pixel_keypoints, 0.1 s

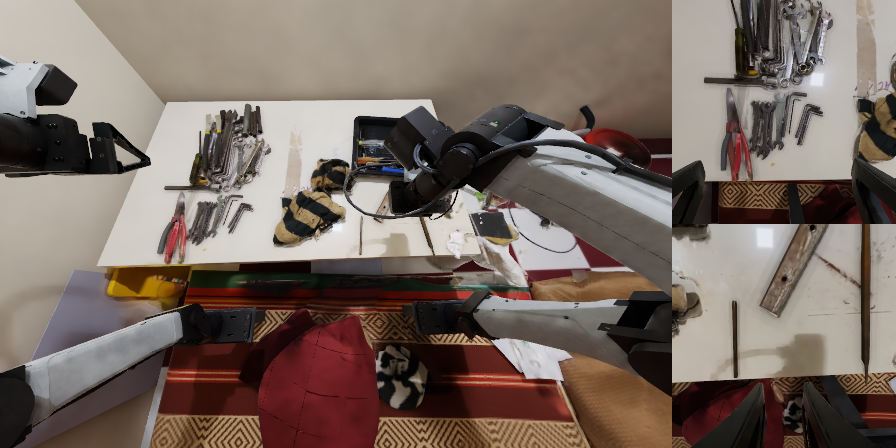R 156 -34 446, -1 21 98, 100 0 1, 26. L -374 -105 310, -2 -12 99, 100 -4 2, 98. Camera 562, 1 -37 -93

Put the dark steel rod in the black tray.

R549467637531497596545498593
